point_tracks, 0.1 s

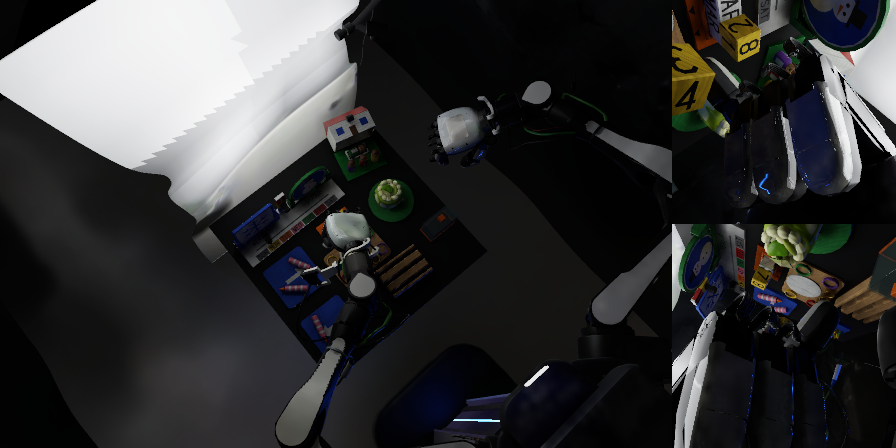R 270 -140 1322, -3 81 58, 100 5 -2, 25, tips 40 96 67, 43 46 72, 23 74 5, 38 72 -9, 49 71 -26. L 24 57 1336, 32 21 92, -20 -94 28, 25, tips 34 -98 74, 34 -46 75, 17 -76 7, 31 -76 -4, 42 -79 -24. Camera 1392, 0 -28 -96
0: (462.7, 113.7, 1.252)
1: (444.8, 161.9, 1.323)
2: (464.5, 162.8, 1.322)
3: (0.040, 0.096, 0.067)
4: (0.043, 0.046, 0.072)
5: (0.023, 0.074, 0.005)
6: (0.038, 0.072, -0.009)
7: (0.049, 0.071, -0.026)
10: (329.2, 239.3, 1.225)
11: (344.5, 239.7, 1.342)
12: (348.5, 258.1, 1.329)
13: (0.034, -0.098, 0.074)
14: (0.034, -0.046, 0.075)
15: (0.017, -0.076, 0.007)
16: (0.031, -0.076, -0.004)
17: (0.042, -0.079, -0.024)

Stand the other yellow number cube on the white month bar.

0: (462.7, 113.8, 1.252)
1: (444.0, 161.9, 1.323)
2: (465.3, 162.8, 1.322)
4: (0.043, 0.047, 0.072)
10: (325.0, 229.0, 1.228)
11: (339.4, 230.5, 1.345)
12: (344.2, 242.4, 1.337)
